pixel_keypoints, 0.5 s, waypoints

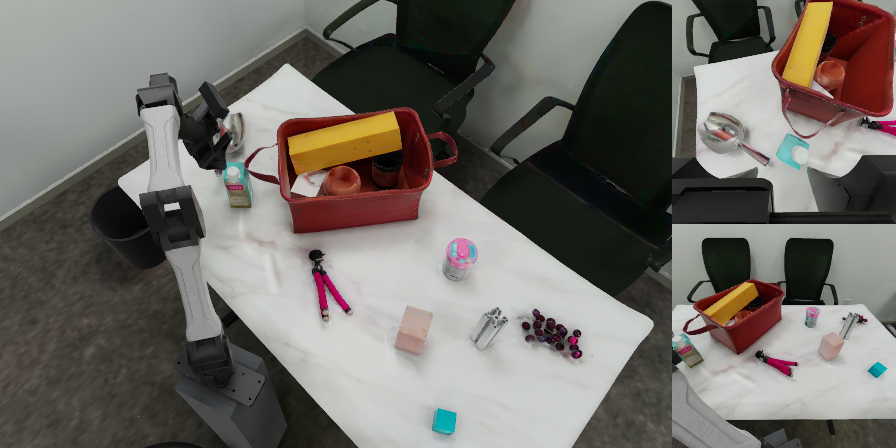R -286 -160 1286, 56 16 82, 49 73 -48, 74. Camera 1181, 0 -53 -85

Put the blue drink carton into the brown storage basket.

R361399559400409546402452542
